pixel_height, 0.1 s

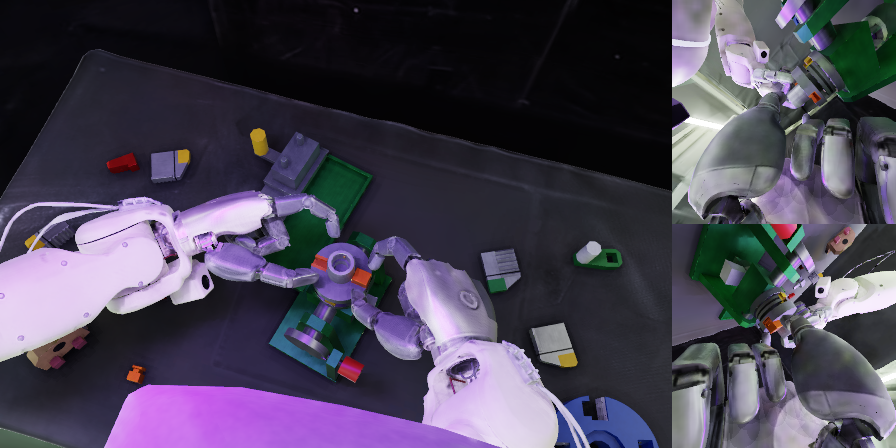R 36 624 198, -62 69 37, -51 -1 -86, 29, tips -45 -74 199, -41 -109 199, -21 -75 99, -2 -79 92, 15 -87 82. L -20 610 224, 87 27 -41, 42 0 91, 46, tips -51 70 199, -49 126 200, -20 75 102, 0 77 96, 19 83 84. Camera 796, 0 92 40, 100 0 0

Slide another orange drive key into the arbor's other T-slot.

R370283170500500500502t500499500i500501500l500500500 L319255185500500500502t500500500i500499500m500500500r500500500
